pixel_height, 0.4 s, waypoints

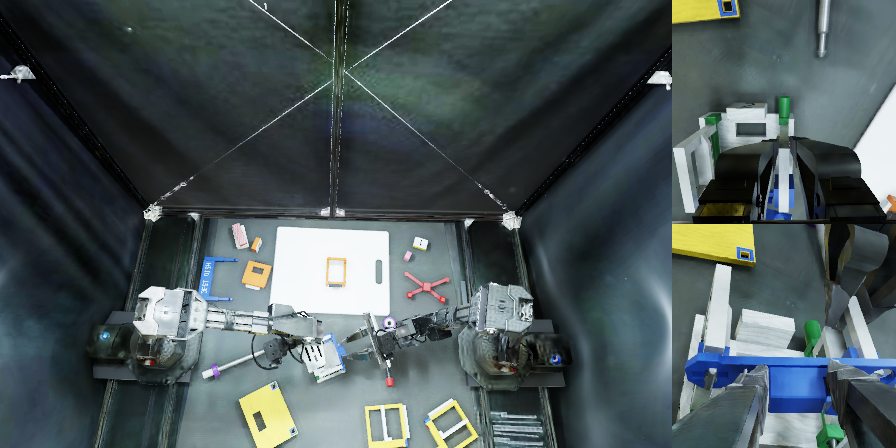R 51 1170 166, -93 24 -27, -33 -30 89, 25. L -43 1188 181, -6 100 -2, -38 -1 92, 9. Camera 1254, 2 91 42, 100 -3 0

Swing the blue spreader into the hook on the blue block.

R342349077487496489475 L310345066500500500491
